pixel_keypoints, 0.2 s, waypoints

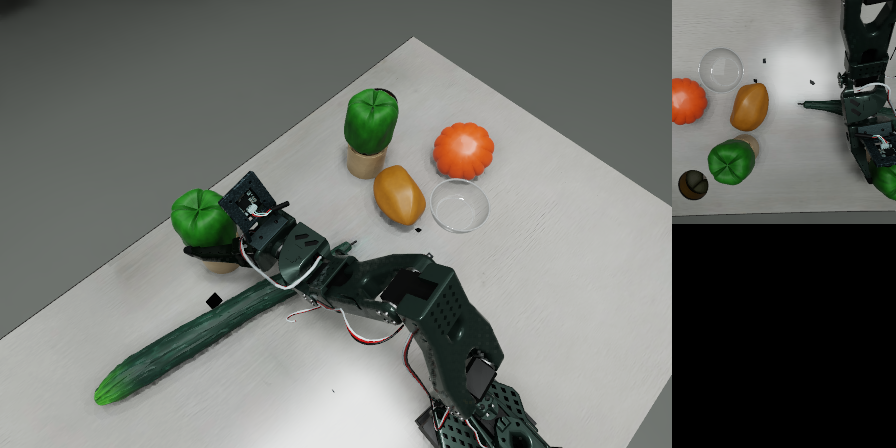R -137 -13 513, -79 -50 36, 61 -69 38, 66. Camera 553, 2 -45 -89

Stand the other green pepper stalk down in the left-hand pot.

R461565501354530496417442510
